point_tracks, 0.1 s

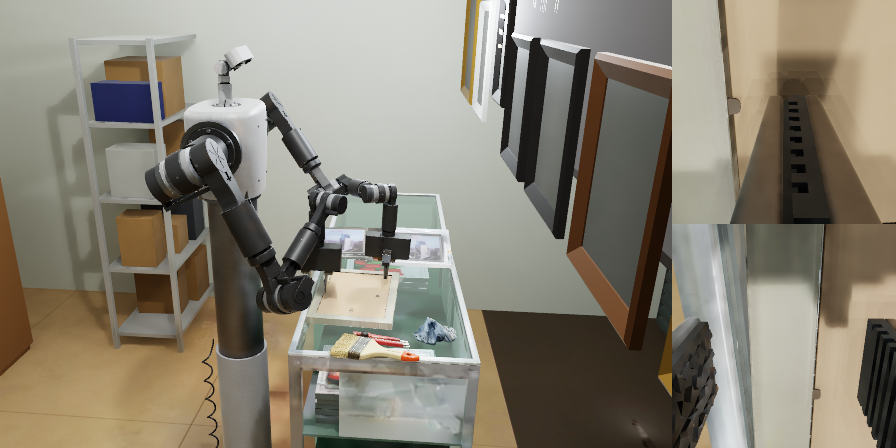R -55 195 1847, 1 94 34, 99 4 -15, 40. L 165 166 1969, -3 94 35, -99 -8 13, 0. Camera 877, 0 -94 -34
0: (317.5, 251.2, 1.806)
1: (308.8, 286.4, 1.851)
2: (327.7, 287.6, 1.842)
10: (388.1, 240.5, 1.927)
11: (382.8, 273.9, 1.970)
12: (388.9, 274.5, 1.967)

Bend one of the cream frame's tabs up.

0: (316.6, 253.4, 1.809)
1: (307.7, 288.5, 1.853)
2: (326.5, 289.8, 1.845)
10: (388.7, 242.0, 1.929)
11: (383.3, 275.3, 1.972)
12: (389.3, 275.9, 1.970)
